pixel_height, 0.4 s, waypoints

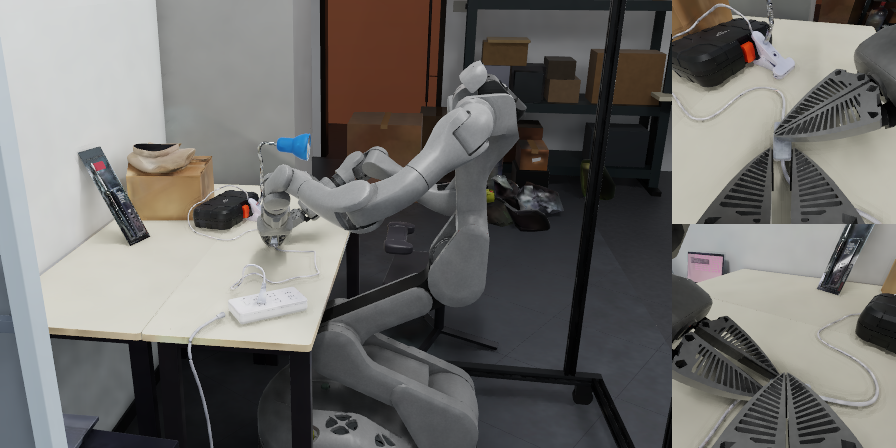R -190 769 2020, -78 57 -28, -33 0 94, 0. L -191 783 1989, -10 71 70, 99 0 14, 23. Camera 803, 0 34 94, 100 0 0

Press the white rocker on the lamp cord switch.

R277230045500500500500 L274241020500500500491
